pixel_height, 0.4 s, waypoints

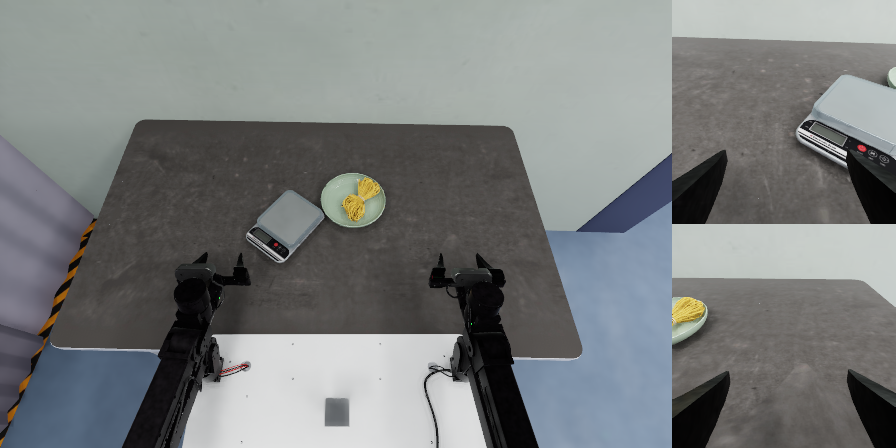R 305 809 362, 4 30 95, 100 -1 -4, 88. L -290 809 366, 5 32 94, 100 -4 -4, 88. Camera 919, 0 87 50, 100 1 0

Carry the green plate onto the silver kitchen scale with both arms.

R439241117485509516488 L251231115485517495488
